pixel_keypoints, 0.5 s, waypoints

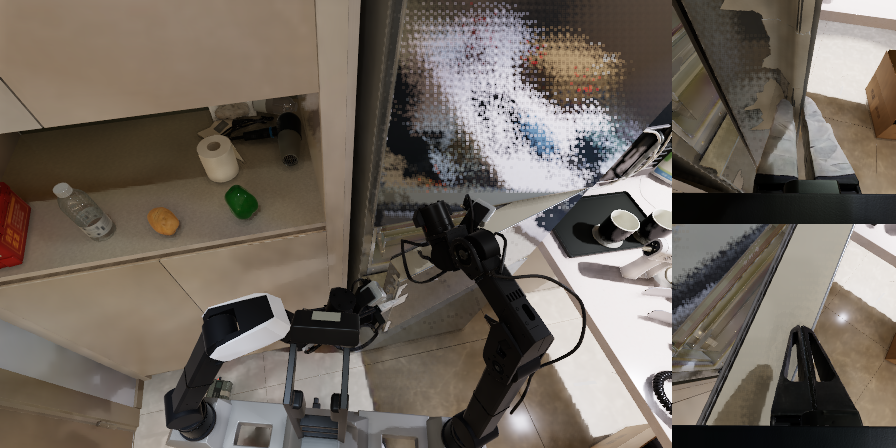R 295 36 806, 50 -12 86, 76 54 -37, 0. L 140 188 882, 85 -22 47, 47 73 -50, 9. Camera 1048, -1 -57 -82

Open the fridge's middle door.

R618538500625520500633527500 L537682452578654462573644457
